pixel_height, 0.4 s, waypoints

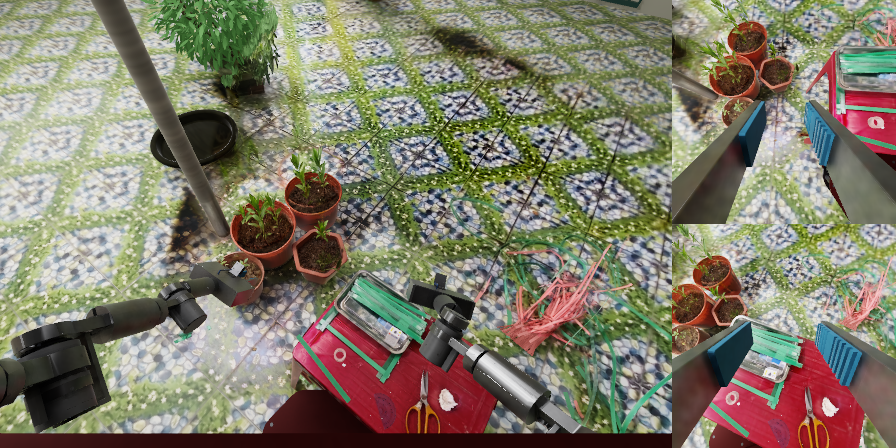R 267 831 383, 14 81 57, 95 5 -30, 57. L -264 874 439, 29 80 53, 84 6 -54, 36. Base. Camera 1171, 0 81 59, 100 0 0

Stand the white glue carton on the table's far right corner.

R416306273493510502499 L266281240494522503499 B500500500
